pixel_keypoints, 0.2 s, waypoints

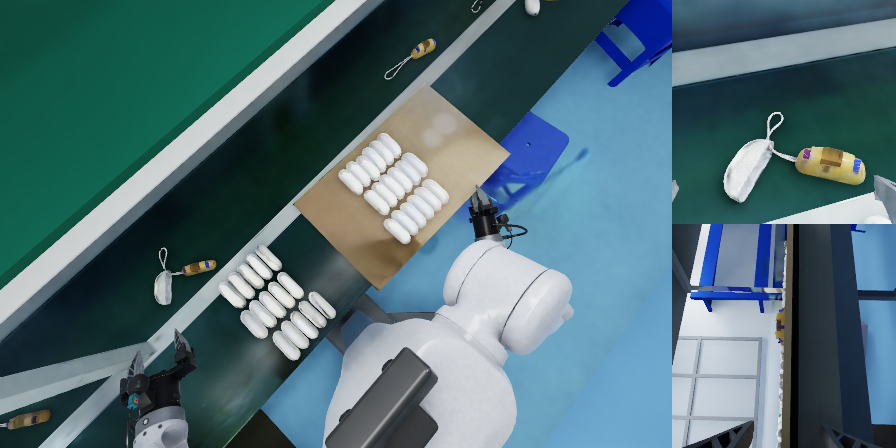R 440 -109 972, -17 -96 21, 0 22 98, 26. L -377 258 659, -44 -58 68, 86 -50 13, 83. Camera 927, 0 -22 -98

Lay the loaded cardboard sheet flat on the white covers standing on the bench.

R648501501640444505635449496
